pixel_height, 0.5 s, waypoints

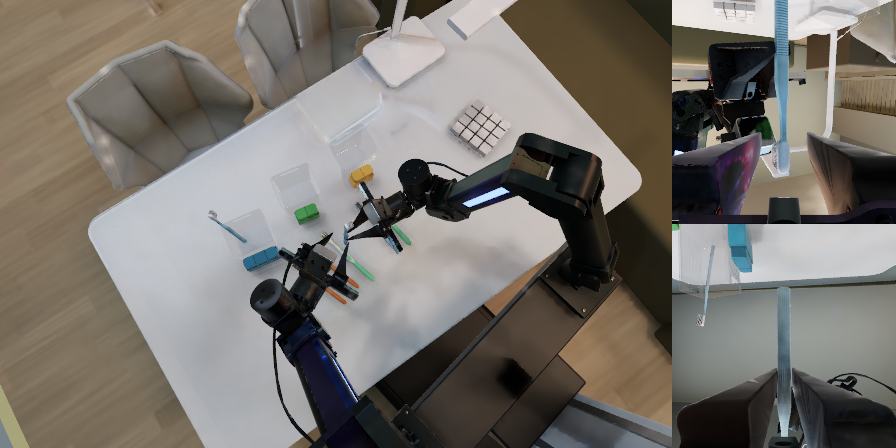R 31 813 151, -86 23 -46, 47 -3 -88, 11. L 4 740 122, 50 24 83, -86 1 51, 34. Camera 1032, 0 98 21, 100 0 0

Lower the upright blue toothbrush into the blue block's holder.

R350235223501499503489 L339243292500501499501
